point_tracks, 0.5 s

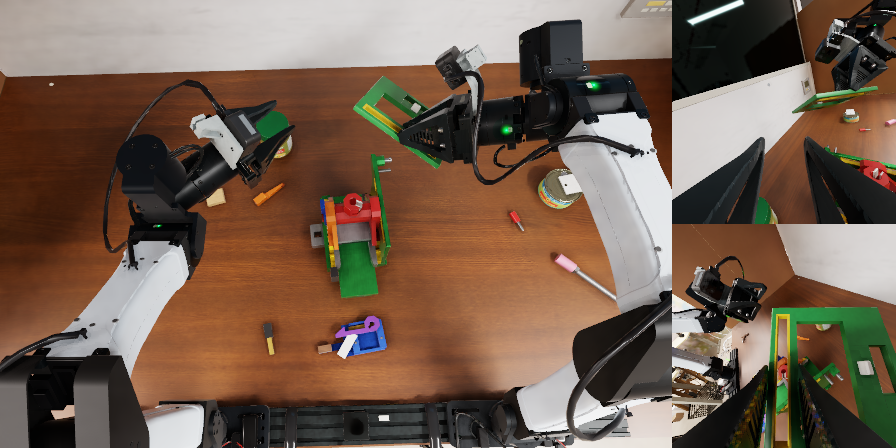R 103 -127 576, -89 2 45, 37 -56 74, 30. L -80 -146 578, 78 -60 18, 61 79 0, 39. Camera 785, -1 -36 -93
0: (502.4, 121.5, 0.521)
1: (405.6, 140.0, 0.557)
2: (414.0, 125.9, 0.594)
10: (207.5, 169.2, 0.557)
11: (291.8, 136.2, 0.578)
12: (266.2, 103.0, 0.578)

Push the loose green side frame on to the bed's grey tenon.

0: (455.2, 133.8, 0.519)
1: (360.5, 133.6, 0.545)
2: (364.1, 132.3, 0.563)
10: (210.3, 166.8, 0.565)
11: (292.8, 133.5, 0.588)
12: (267.3, 101.9, 0.589)
